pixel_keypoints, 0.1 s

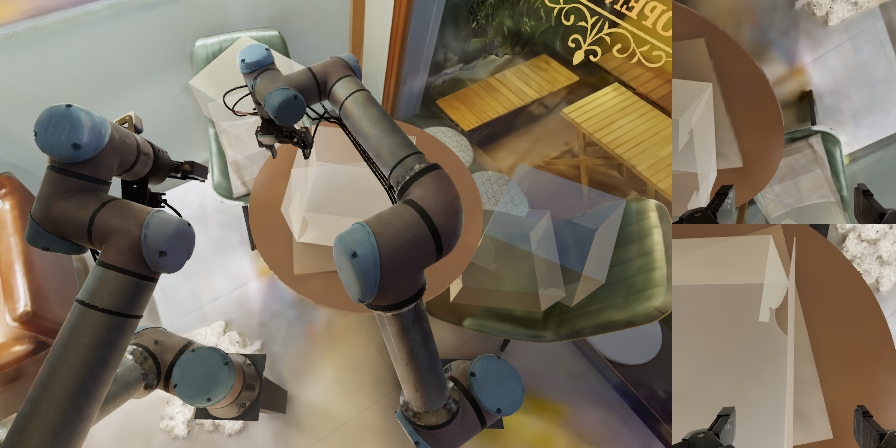R -129 -193 1001, 14 51 85, -98 -7 20, 88. L -331 -101 755, 4 5 100, -100 -3 4, 88. Camera 1015, -2 -50 -87

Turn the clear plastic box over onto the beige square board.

R444352499472400500440399499
